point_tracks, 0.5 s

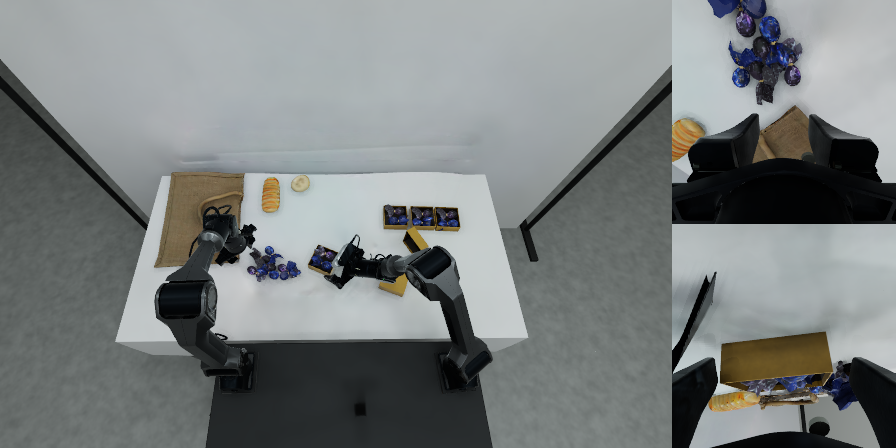R 0 141 1185, -66 3 75, -51 71 -48, 99. L -289 84 1073, -3 37 93, -63 72 -30, 47. Camera 1141, 0 -48 -88
0: (361.5, 267.9, 1.095)
1: (344.8, 252.5, 1.213)
2: (326.9, 279.5, 1.156)
10: (231.9, 238.7, 0.961)
11: (233.9, 259.7, 1.062)
12: (249.4, 243.5, 1.083)

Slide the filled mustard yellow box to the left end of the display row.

0: (346.2, 262.5, 1.065)
1: (344.2, 250.8, 1.196)
2: (315.7, 269.2, 1.151)
10: (232.3, 239.6, 0.964)
11: (234.0, 260.4, 1.066)
12: (249.8, 244.1, 1.086)
